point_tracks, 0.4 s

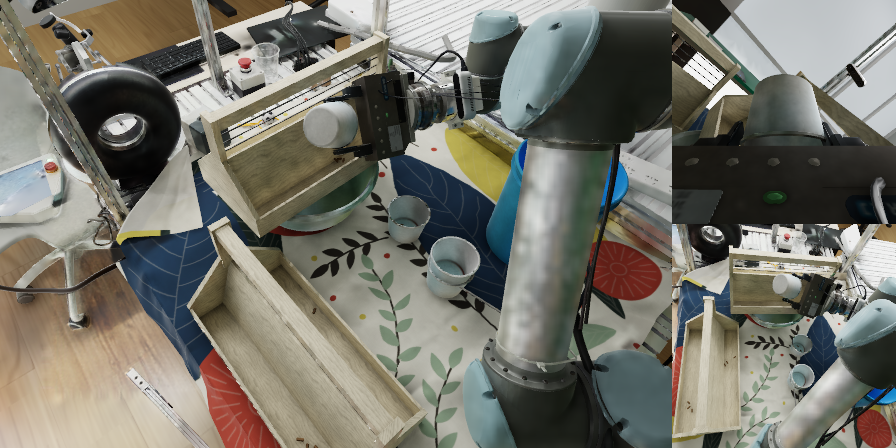R -5 -173 735, -90 27 -34, -21 -96 -19, 79. Camera 705, 1 -61 -79
0: (391.8, 112.8, 0.776)
1: (338.9, 153.3, 0.745)
2: (326.8, 96.1, 0.725)

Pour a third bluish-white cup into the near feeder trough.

0: (398.5, 104.6, 0.735)
1: (339.0, 138.0, 0.713)
2: (331.2, 103.2, 0.697)
